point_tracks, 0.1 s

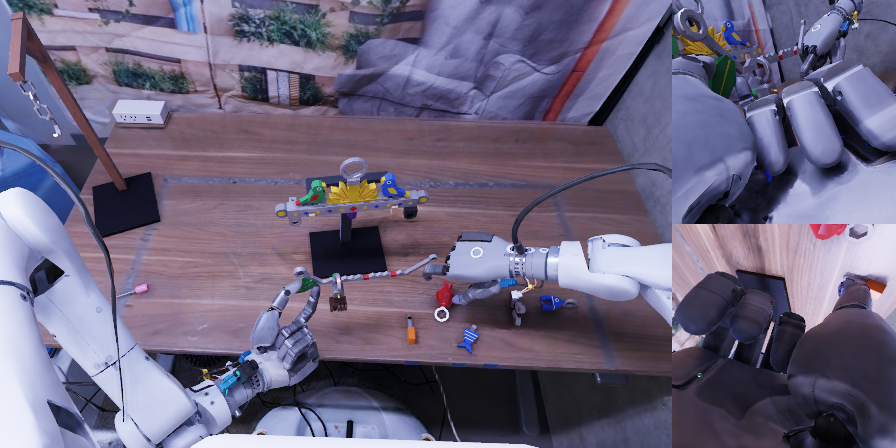R 213 120 844, -14 41 90, 77 62 -17, 54, tips -56 -132 242, -51 -196 241, -19 -135 143, 4 -133 146, 21 -137 140. L -50 106 733, 50 -84 -23, 76 29 58, 22, tips -78 151 215, -80 184 217, -35 141 113, -14 141 110, 7 145 107. Camera 881, 0 -58 -81
0: (471.1, 265.5, 0.736)
1: (429.9, 273.5, 0.850)
2: (460.7, 298.1, 0.838)
3: (-0.056, -0.132, 0.242)
4: (-0.051, -0.196, 0.241)
5: (-0.019, -0.135, 0.143)
6: (0.004, -0.133, 0.146)
7: (0.021, -0.137, 0.140)
10: (273.5, 342.1, 0.760)
11: (316.3, 289.5, 0.745)
12: (296.5, 284.3, 0.720)
13: (-0.078, 0.151, 0.215)
14: (-0.080, 0.184, 0.217)
15: (-0.035, 0.141, 0.113)
16: (-0.014, 0.141, 0.110)
17: (0.007, 0.145, 0.107)

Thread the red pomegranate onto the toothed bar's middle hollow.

0: (460.2, 268.4, 0.744)
1: (426.4, 276.5, 0.862)
2: (461.1, 297.0, 0.846)
10: (273.4, 341.9, 0.760)
11: (311.1, 288.0, 0.739)
12: (301.7, 285.5, 0.727)
13: (-0.079, 0.150, 0.215)
14: (-0.080, 0.185, 0.217)
16: (-0.014, 0.141, 0.109)
